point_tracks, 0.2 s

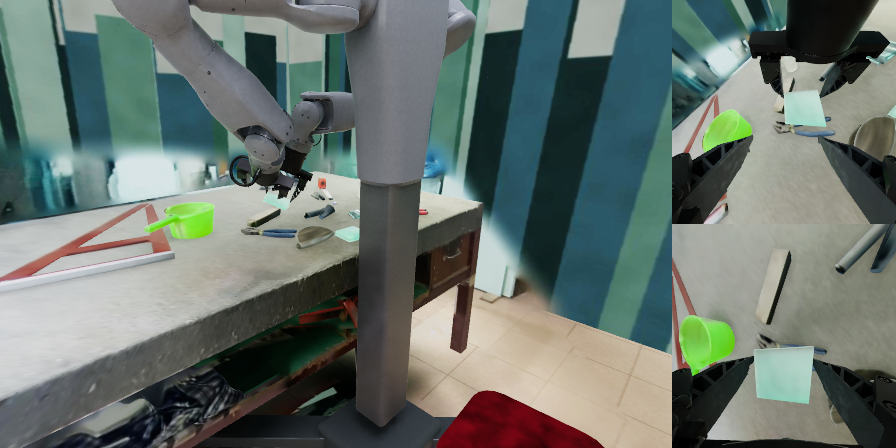R -165 -86 1117, -36 84 40, 93 36 7, 71. L -194 -82 1012, -23 39 89, 92 37 8, 81. Camera 384, 0 -95 -31
0: (292.2, 157.2, 1.069)
1: (264.8, 189.0, 1.114)
2: (293.9, 200.4, 1.120)
10: (265.9, 169.4, 0.905)
11: (280.7, 200.1, 1.016)
12: (244.9, 185.7, 1.009)

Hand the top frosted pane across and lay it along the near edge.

0: (283.9, 155.9, 1.055)
1: (258.2, 188.7, 1.100)
2: (283.5, 198.8, 1.106)
10: (269.3, 171.9, 0.915)
11: (284.3, 202.3, 1.026)
12: (248.4, 187.9, 1.019)
